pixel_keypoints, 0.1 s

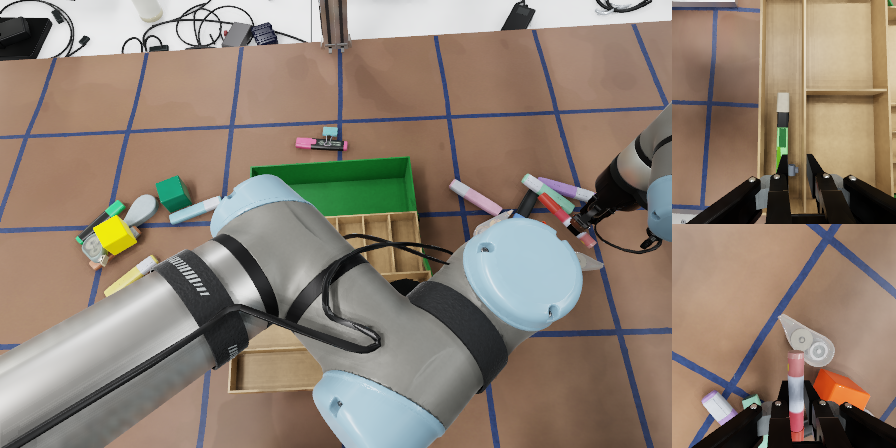R 434 3 772, -3 46 89, -82 50 -29, 17. L 81 164 574, -15 42 90, -7 -91 41, 20. Camera 793, -5 -41 -91

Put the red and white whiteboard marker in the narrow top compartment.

R769442372731497389724509393 L501598517486592527496681501
